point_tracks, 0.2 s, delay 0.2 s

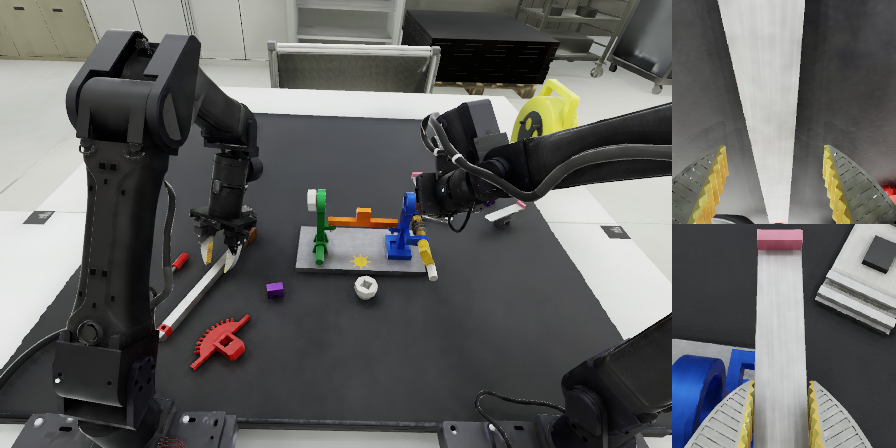R 169 -44 643, -11 8 99, 99 -6 12, 20. L -219 69 662, -21 95 23, 93 27 -26, 40. Camera 522, 4 -76 -65
0: (459.5, 187.9, 0.524)
1: (418.7, 200.3, 0.641)
2: (439.7, 199.2, 0.645)
10: (227.4, 198.6, 0.634)
11: (231.9, 265.9, 0.654)
12: (204.9, 256.3, 0.670)

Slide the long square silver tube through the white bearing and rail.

0: (459.6, 187.8, 0.524)
1: (423.9, 199.9, 0.642)
2: (434.6, 199.4, 0.644)
10: (225.4, 204.8, 0.636)
11: (230.0, 271.8, 0.655)
12: (202.8, 261.9, 0.671)
